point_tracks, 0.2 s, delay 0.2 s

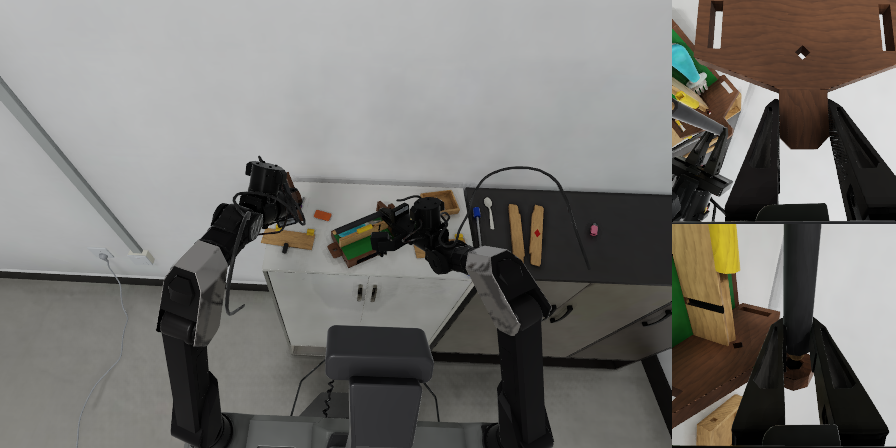R 126 -28 995, -52 -38 76, -20 -82 -54, 16. L -96 -64 907, 33 -24 91, -30 -94 -14, 28. Camera 927, 0 -56 -83
0: (414.4, 231.6, 0.903)
1: (384.5, 219.2, 1.005)
2: (382.7, 207.8, 0.985)
10: (272.1, 207.3, 0.798)
11: (293.2, 187.8, 0.904)
12: (299.4, 206.8, 0.911)

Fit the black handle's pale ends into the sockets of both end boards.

0: (416.9, 231.2, 0.907)
1: (385.7, 216.3, 1.003)
2: (385.0, 210.0, 0.992)
10: (272.3, 207.4, 0.799)
11: (295.2, 193.7, 0.907)
12: (297.8, 201.6, 0.910)
